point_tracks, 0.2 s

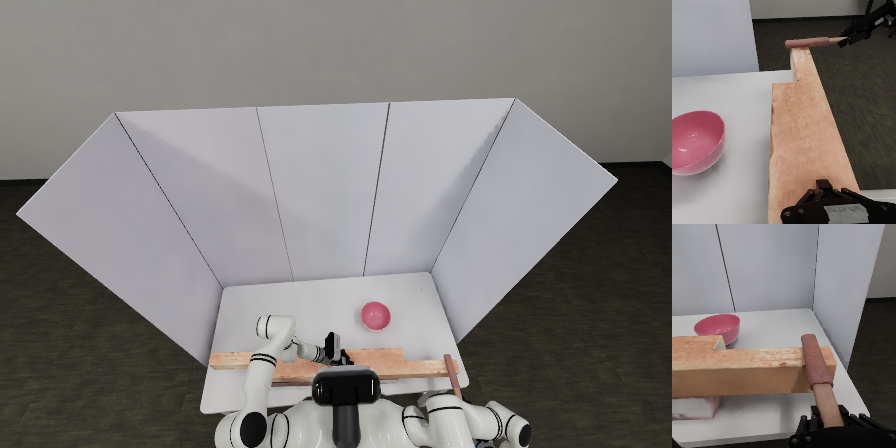R 479 683 1082, -2 -24 97, 100 -2 2, 24. L 63 585 1170, 71 45 55, 3 75 -66, 0. Camera 1421, 1 -66 -75
0: (475.1, 429.4, 0.966)
1: (453.9, 400.1, 1.082)
2: (465.1, 399.7, 1.083)
10: (330.4, 357.9, 1.105)
11: (351.1, 365.9, 1.164)
12: (350.8, 360.8, 1.177)

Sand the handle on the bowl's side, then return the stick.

0: (471.0, 428.8, 0.966)
1: (453.1, 399.6, 1.083)
2: (458.2, 399.4, 1.083)
10: (330.2, 358.1, 1.105)
11: (350.6, 366.3, 1.165)
12: (350.3, 361.1, 1.178)
